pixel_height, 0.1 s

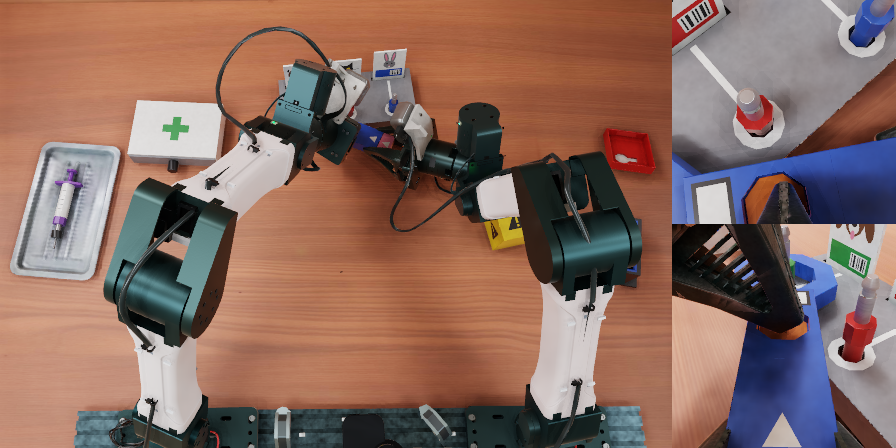R 57 859 427, -87 28 40, 42 2 91, 36. L 1 839 450, 36 77 52, 82 -1 -57, 0. Camera 897, -1 95 32, 100 1 0

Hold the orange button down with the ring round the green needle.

R374142041502498501489 L340124061500499500500
